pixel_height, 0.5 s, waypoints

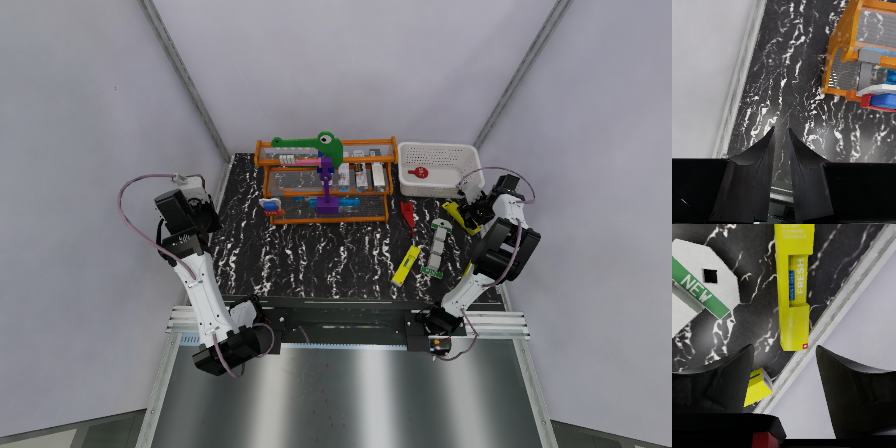R 523 887 512, -5 91 41, 83 -20 53, 67. L -374 678 409, -16 57 81, 98 0 20, 14. Camera 975, -1 87 49, 100 1 0

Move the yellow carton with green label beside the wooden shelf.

R476222074492499505499 L214216297500500500499
